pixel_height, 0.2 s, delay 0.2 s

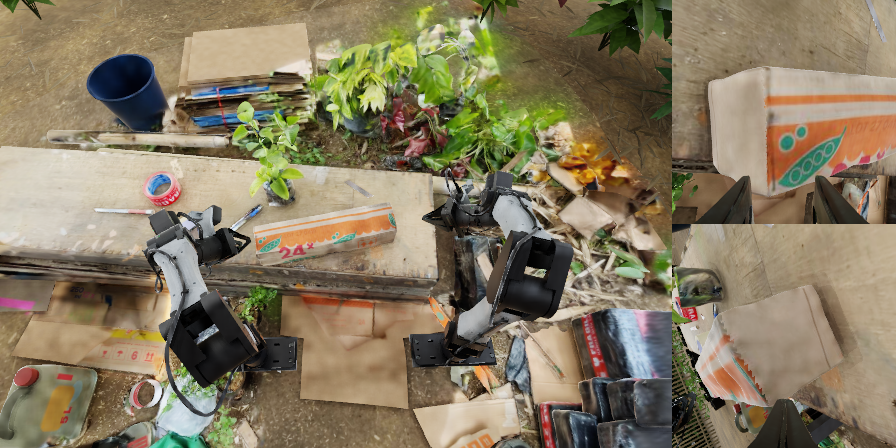R 240 819 451, -76 58 29, 50 81 -31, 0. L -246 805 372, 51 71 49, 77 -63 11, 29. Camera 951, -1 88 47, 100 1 0

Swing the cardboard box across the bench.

R440217151509511499500 L266233163520578567538
